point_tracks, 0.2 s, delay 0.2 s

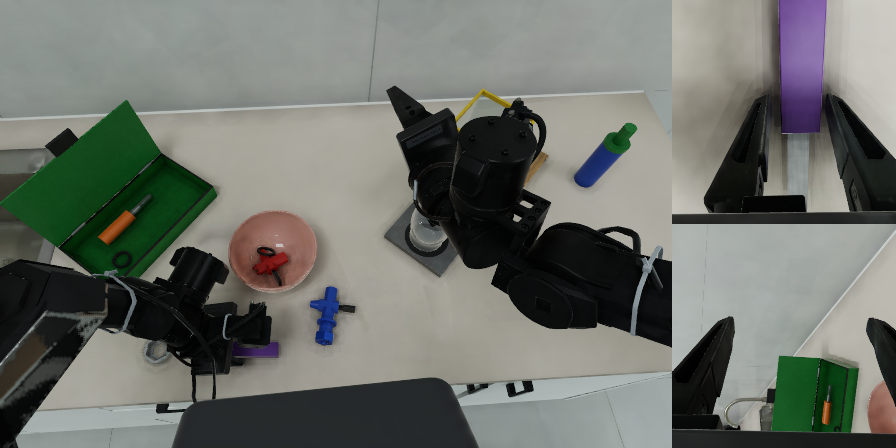R 80 -115 502, -28 -70 66, 37 55 75, 76. L -156 200 694, 34 45 82, -1 88 -48, 33. Camera 722, 0 -47 -88
0: (452.2, 191.9, 0.423)
1: (393.6, 91.9, 0.466)
2: (414.7, 152.5, 0.538)
10: (192.3, 330.4, 0.595)
11: (236.3, 366.4, 0.681)
12: (240.1, 332.6, 0.707)

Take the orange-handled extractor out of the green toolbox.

0: (452.1, 192.0, 0.423)
1: (393.5, 91.5, 0.465)
2: (414.8, 152.7, 0.538)
10: (192.9, 330.6, 0.592)
11: (237.1, 366.5, 0.679)
12: (240.8, 331.8, 0.704)
